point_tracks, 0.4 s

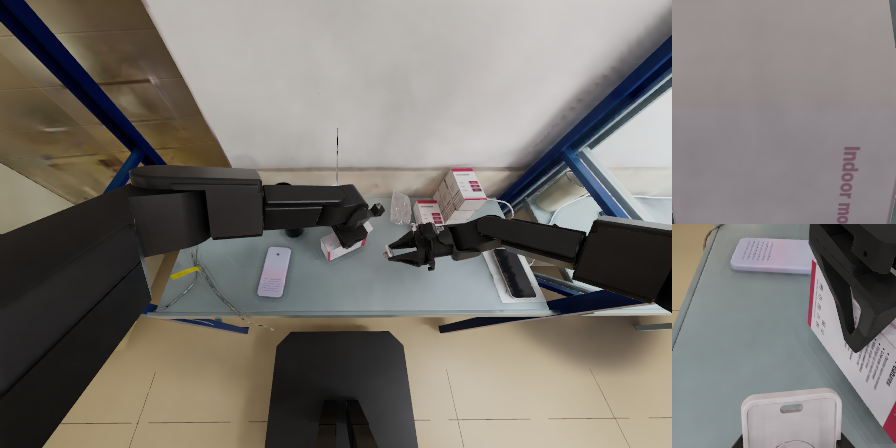R 142 74 544, -94 21 27, -4 -86 51, 27. L 25 43 612, -4 52 85, 45 77 -45, 47. Base. Camera 627, 0 -51 -86
0: (442.5, 244.4, 0.512)
1: (393.4, 261.8, 0.532)
2: (390.2, 244.4, 0.556)
10: (348.5, 215.7, 0.510)
11: (350.2, 248.7, 0.597)
12: (339.3, 229.9, 0.628)
base: (0.000, 0.000, 0.000)

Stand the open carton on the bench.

0: (442.5, 244.4, 0.512)
1: (393.3, 260.7, 0.534)
2: (390.4, 245.4, 0.555)
10: (331.7, 208.2, 0.467)
11: (350.9, 240.2, 0.552)
12: (341.4, 221.0, 0.586)
